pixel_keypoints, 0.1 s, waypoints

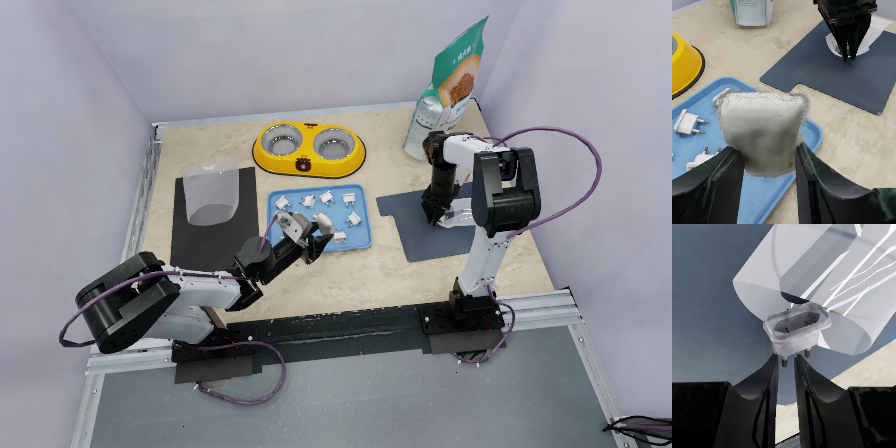R 275 -14 983, 17 58 80, 78 42 -47, 12. L -30 15 849, 73 -59 34, 69 63 -37, 34. Camera 889, -2 -49 -87

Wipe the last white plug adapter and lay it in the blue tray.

R599452500593490497600495503 L450556499491514507485506492
